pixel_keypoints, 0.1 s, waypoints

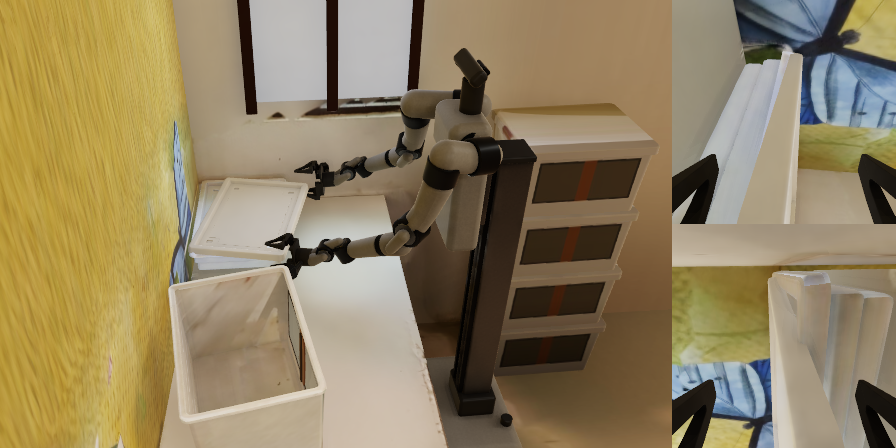R -137 -158 2473, -99 7 11, 12 82 56, 89. L -206 99 2100, -96 -3 26, -12 -83 -54, 89. Camera 1381, 0 -83 -56

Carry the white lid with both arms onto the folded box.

R510435501476418500482459502 L488555497449531495455576497
